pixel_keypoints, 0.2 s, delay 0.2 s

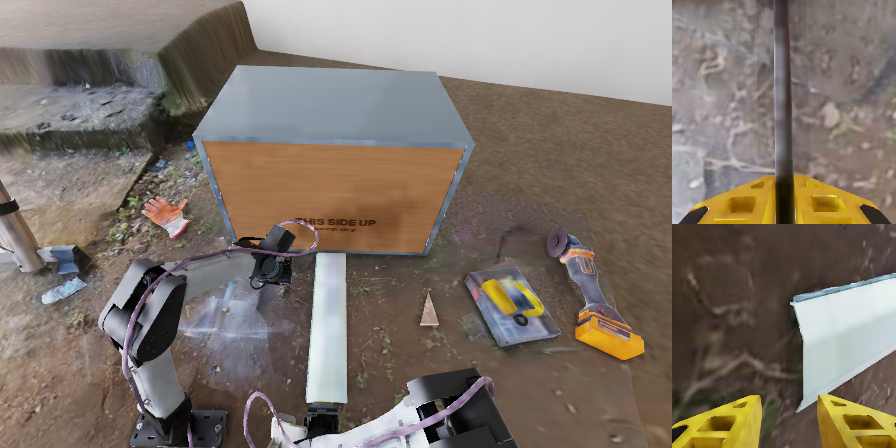R -30 425 642, 0 11 99, 4 -99 11, 29. L -169 155 882, 2 31 95, 100 3 -3, 9. Camera 807, 0 -67 -74

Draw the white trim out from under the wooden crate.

R485839509488798510489769506 L434557477448565482442565482
